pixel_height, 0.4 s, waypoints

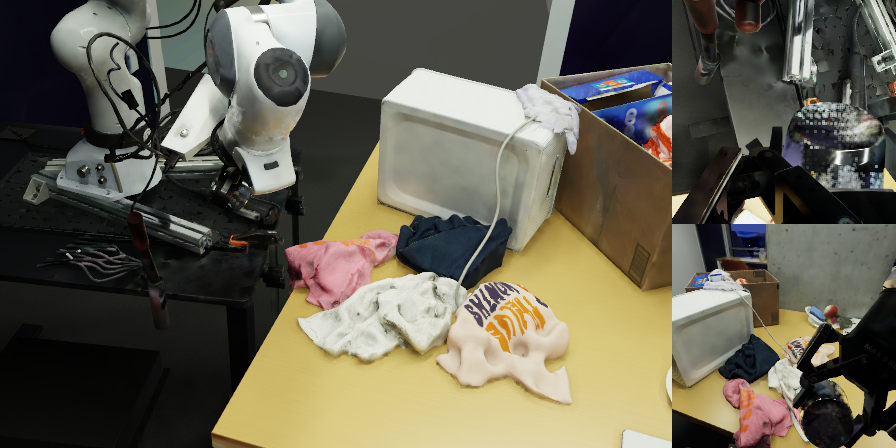R -160 580 962, -31 77 56, 35 -45 82, 70. Camera 876, 1 57 82, 100 -2 0

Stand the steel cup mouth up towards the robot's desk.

R247221232512493456460
